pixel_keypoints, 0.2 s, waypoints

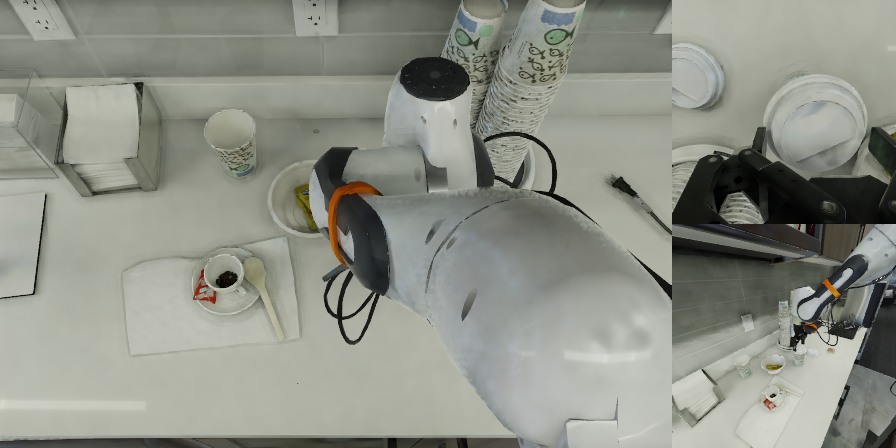R 100 6 856, 2 45 89, -100 1 2, 88. Camera 893, -1 -45 -89

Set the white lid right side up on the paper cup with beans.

R576436460605497465529498465
